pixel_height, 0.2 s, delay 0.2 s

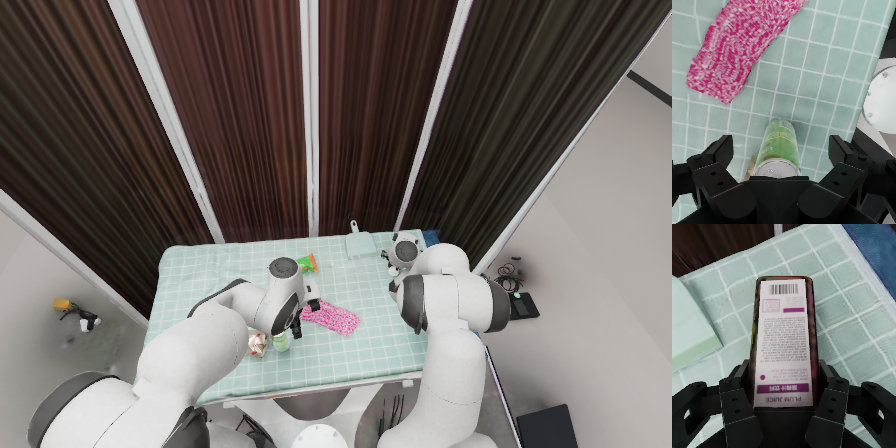R 276 1100 720, 11 88 47, 95 5 -32, 55. L -112 988 410, -1 100 0, 32 1 -95, 85. Camera 1161, 2 77 64, 100 -2 0

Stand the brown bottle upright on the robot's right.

R398259089481503514460 L312319145502481502499
